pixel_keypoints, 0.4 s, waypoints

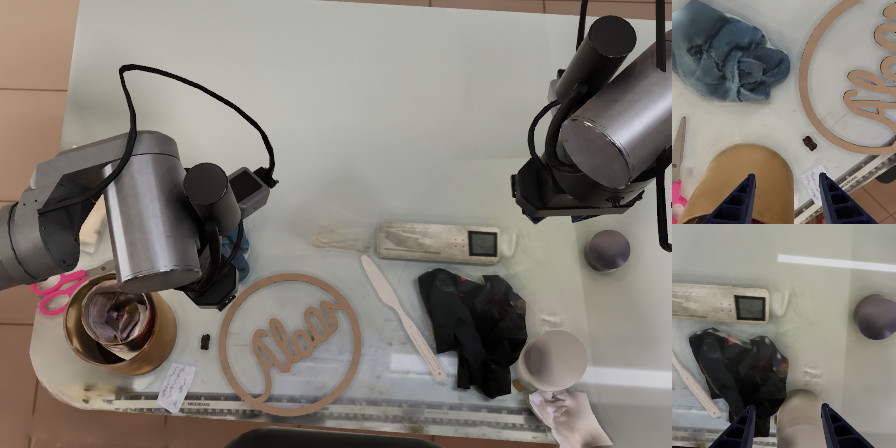R 240 -9 867, 0 22 98, 100 -4 1, 40. L -154 62 910, 3 23 97, 71 68 -18, 40. Camera 1035, 0 -29 -96

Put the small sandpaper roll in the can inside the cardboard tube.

R753443500693489500744486500 L338623538368683530352612534
